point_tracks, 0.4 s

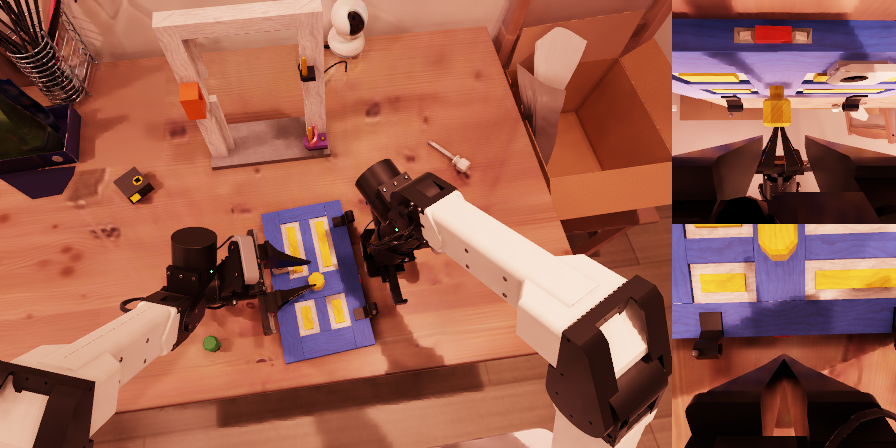R 57 74 731, -23 44 87, -18 -90 40, 0. L -51 84 708, 91 -6 41, -24 -89 38, 39. Camera 752, 0 -40 -91
0: (394.1, 238.6, 0.626)
1: (370.6, 273.0, 0.727)
2: (368.1, 261.9, 0.735)
10: (231.7, 284.0, 0.658)
11: (301.5, 258.7, 0.719)
12: (309.0, 292.2, 0.697)

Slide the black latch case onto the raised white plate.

0: (348.6, 236.5, 0.599)
1: (340.4, 272.4, 0.702)
2: (338.0, 261.0, 0.710)
10: (223.4, 271.8, 0.658)
11: (285.7, 241.6, 0.735)
12: (298.7, 271.2, 0.713)
